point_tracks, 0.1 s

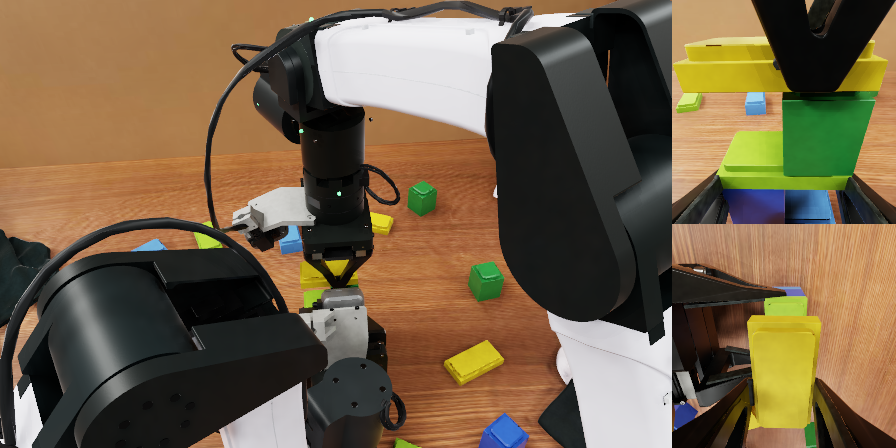R 2 47 583, 3 74 67, -7 -67 74, 30. L -5 107 621, -8 -60 79, 100 -8 4, 61. Camera 543, -3 -75 -66
0: (334.0, 179.9, 0.502)
1: (339.0, 284.4, 0.564)
2: (335.8, 251.0, 0.601)
10: (341.1, 405.5, 0.526)
11: (366.4, 312.7, 0.623)
12: (297.1, 318.6, 0.619)

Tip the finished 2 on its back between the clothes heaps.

0: (333.3, 184.6, 0.509)
1: (339.4, 285.2, 0.573)
2: (336.9, 259.6, 0.602)
10: (341.1, 405.5, 0.526)
11: (362.0, 313.1, 0.623)
12: (301.6, 318.2, 0.620)
